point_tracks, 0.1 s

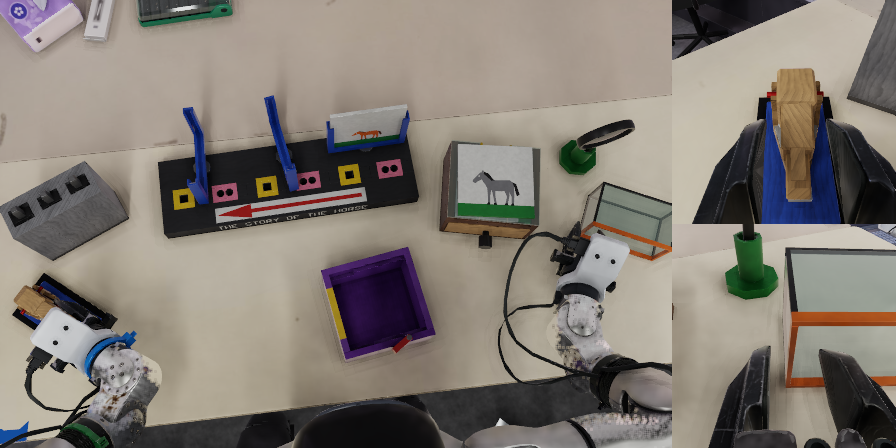R 359 11 960, 32 -75 58, 94 32 -10, 28. L -374 124 889, -78 -36 51, 53 -82 24, 33. Camera 958, 0 -28 -96
0: (579.0, 300.4, 0.891)
1: (572.0, 226.3, 0.963)
2: (604.7, 237.2, 0.958)
10: (108.3, 359.6, 0.828)
11: (65.5, 300.8, 0.896)
12: (40.1, 335.1, 0.883)

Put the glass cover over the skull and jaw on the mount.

0: (578.4, 293.5, 0.896)
1: (571.6, 220.0, 0.967)
2: (603.8, 230.8, 0.963)
10: (108.8, 359.5, 0.828)
11: (66.0, 300.1, 0.895)
12: (40.3, 334.8, 0.882)
